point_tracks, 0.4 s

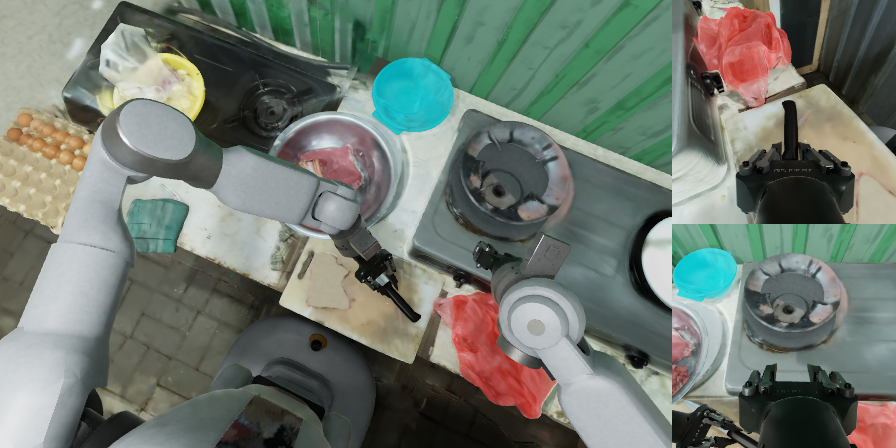R 303 49 775, 19 -22 96, 91 41 -9, 46. L 132 160 951, 48 65 59, -75 65 -11, 25. Camera 988, 0 -22 -97
0: (507.1, 269.9, 0.660)
1: (477.6, 242.4, 0.778)
2: (510.1, 256.8, 0.772)
10: (370.3, 261.3, 0.880)
11: (384.9, 298.2, 0.948)
12: (399.0, 285.3, 0.953)

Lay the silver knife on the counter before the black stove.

0: (507.1, 269.8, 0.660)
1: (477.7, 242.4, 0.778)
2: (510.1, 256.8, 0.772)
10: (360.6, 277.1, 0.848)
11: (380.6, 310.5, 0.917)
12: (387.1, 304.6, 0.919)
